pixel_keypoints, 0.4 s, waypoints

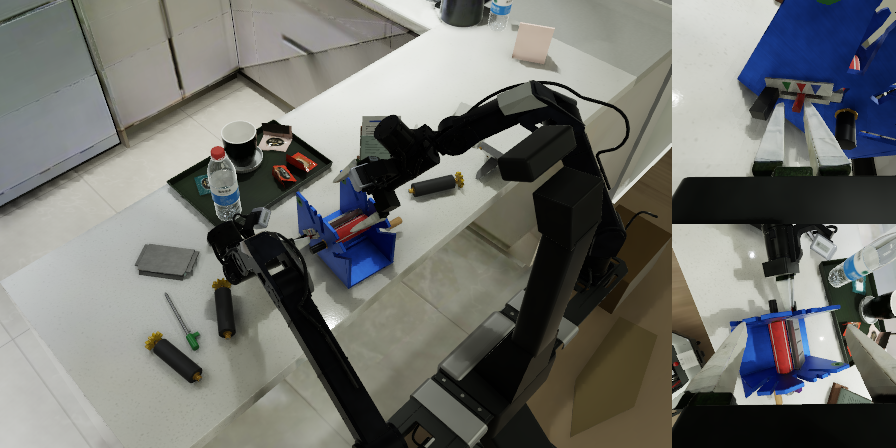R 23 -41 1283, -74 44 51, -38 -90 22, 98. L -81 42 1420, 68 -29 67, 66 -14 -74, 18. Camera 1148, 0 -66 -75

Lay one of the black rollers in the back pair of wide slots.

R557428500523511499499430500 L412562486458532488449535485
